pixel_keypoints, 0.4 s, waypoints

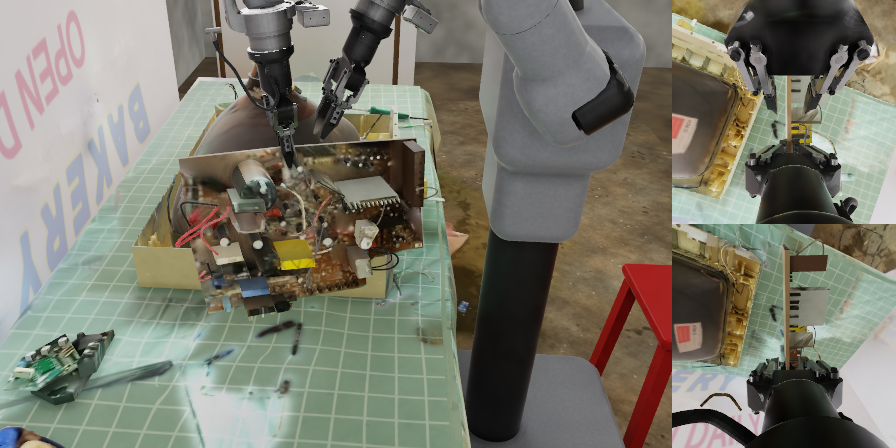R -24 -150 1060, -43 86 28, 29 43 -86, 36. L -76 -98 1069, 11 88 47, 28 43 -86, 7. Camera 843, 0 -85 -53

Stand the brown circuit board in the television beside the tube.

R501311517464402514472419518 L442302500454413503452406497
